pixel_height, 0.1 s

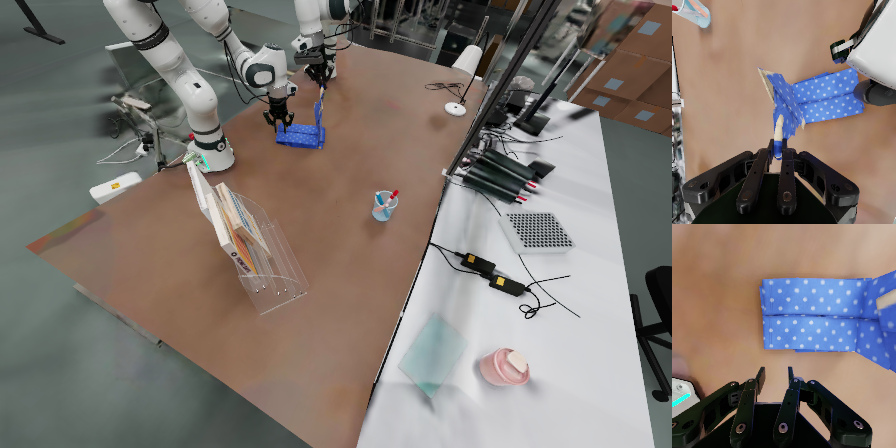R -199 769 1089, 0 100 -2, 100 0 -1, 41. L -7 606 1216, 24 97 -2, -92 23 30, 12. Camera 869, 7 81 58, 100 -9 0

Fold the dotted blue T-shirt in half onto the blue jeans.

R280133110502497500499 L314083269500489493488
